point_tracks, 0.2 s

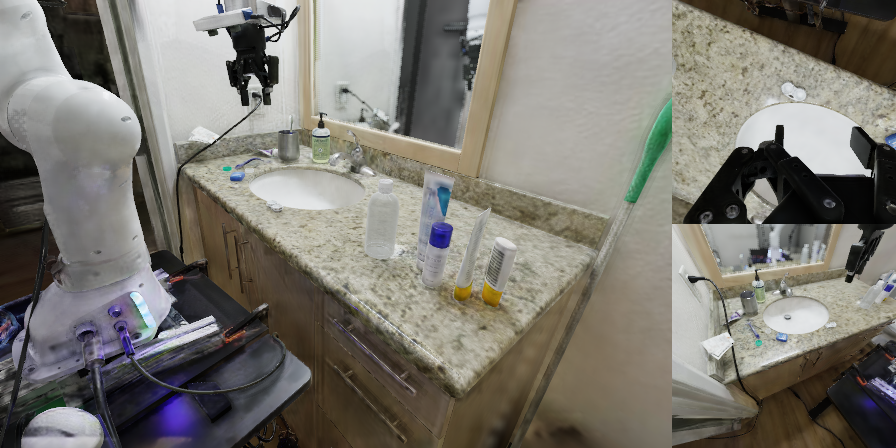R -193 -292 809, 4 94 34, -87 -14 48, 66. Camera 380, 2 -89 -45
0: (249.8, 47.4, 0.769)
1: (269.7, 102.4, 0.789)
2: (242.9, 103.6, 0.830)

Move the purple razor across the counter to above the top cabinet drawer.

0: (247.7, 56.2, 0.813)
1: (264.3, 108.4, 0.841)
2: (244.4, 108.5, 0.875)
